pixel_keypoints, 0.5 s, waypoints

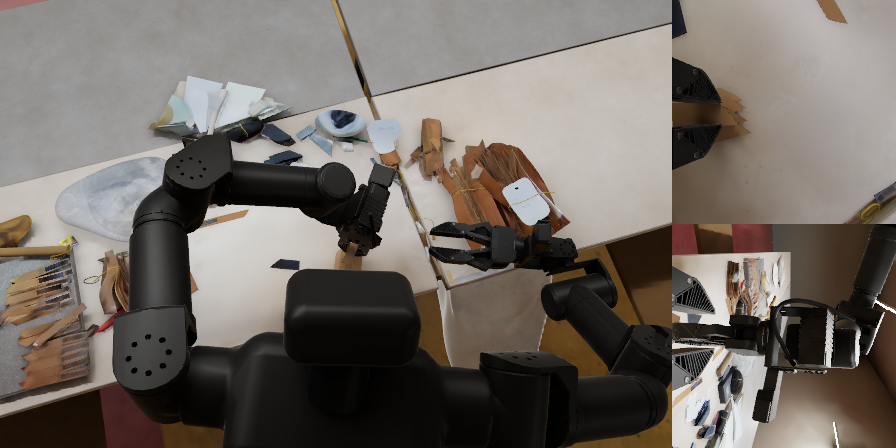R 201 29 1178, -99 -10 2, 10 -93 34, 33. L 38 53 1300, -10 33 94, 93 36 -3, 21. Camera 1295, 2 -34 -94

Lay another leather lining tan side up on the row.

R656531499597543498598502500 L538517506535543506522540504
